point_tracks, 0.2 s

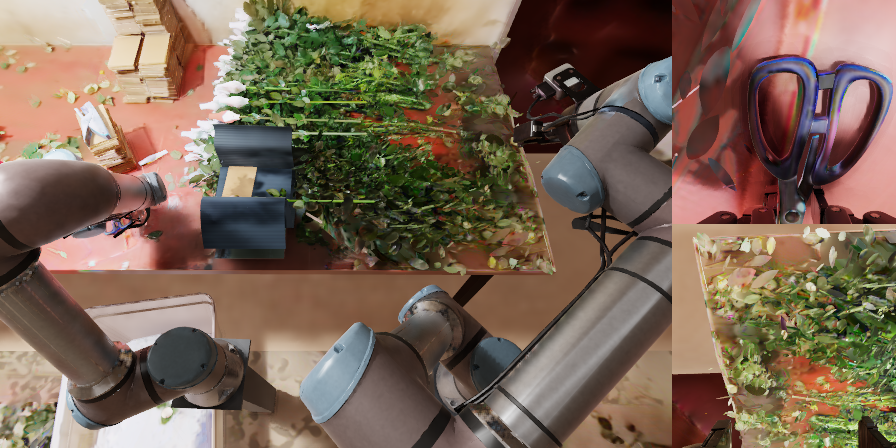R 389 -155 743, 3 -3 100, -100 -3 3, 88. L -657 -63 1164, -18 21 96, -83 49 -26, 26. Camera 1795, 0 -47 -88
0: (581.2, 127.3, 0.624)
1: (573.1, 141.9, 0.742)
2: (514.7, 140.3, 0.745)
10: (95.4, 190.6, 1.049)
11: (104.1, 206.2, 1.158)
12: (119.4, 198.8, 1.170)

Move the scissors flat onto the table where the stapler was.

10: (95.4, 190.6, 1.049)
11: (108.3, 204.1, 1.162)
12: (115.2, 200.7, 1.167)
